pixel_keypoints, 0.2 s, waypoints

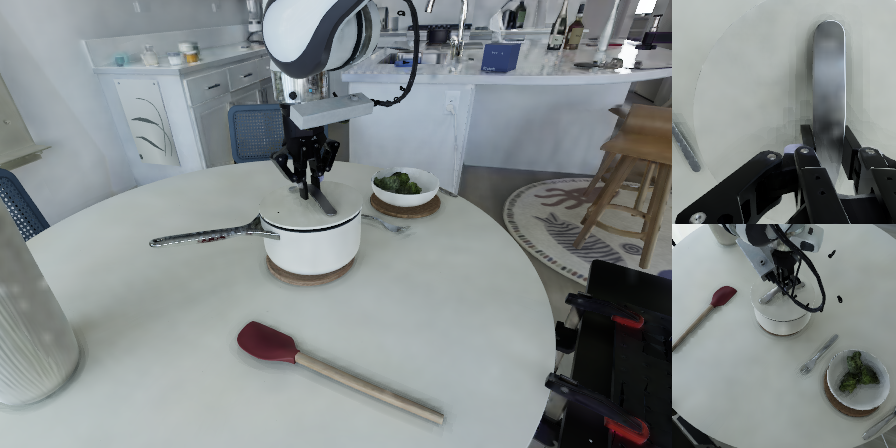R -50 -64 675, 5 86 50, -82 33 -48, 22. Camera 445, -2 -86 -51

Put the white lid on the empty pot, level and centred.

R468363507477453500469457516
